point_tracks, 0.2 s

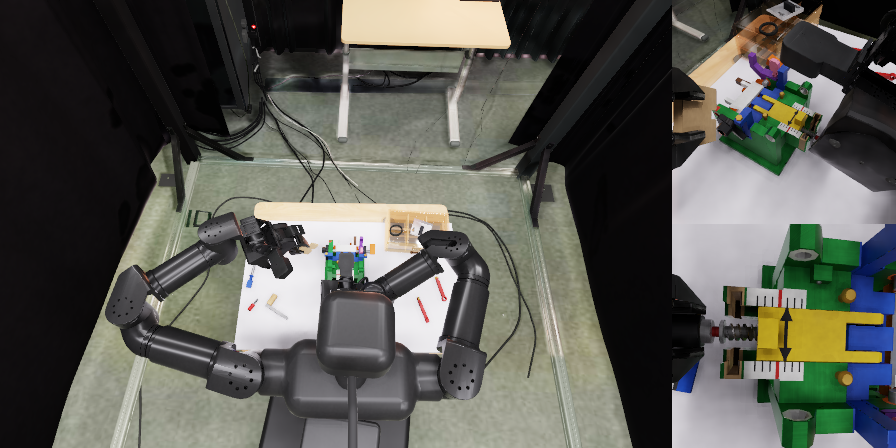R 30 249 1294, 1 22 97, 100 1 -1, 23. L -105 71 1181, 56 22 80, -72 61 34, 23. Camera 1337, 1 -46 -89
0: (345.2, 294.8, 1.177)
1: (338.3, 296.0, 1.294)
2: (350.8, 296.2, 1.294)
10: (276.5, 239.4, 1.085)
11: (297.9, 250.4, 1.189)
12: (307.4, 242.3, 1.174)

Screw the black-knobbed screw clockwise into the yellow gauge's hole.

0: (345.2, 294.2, 1.178)
1: (341.7, 295.4, 1.295)
2: (347.5, 295.5, 1.295)
10: (276.5, 239.4, 1.085)
11: (300.5, 248.2, 1.185)
12: (304.8, 244.5, 1.178)
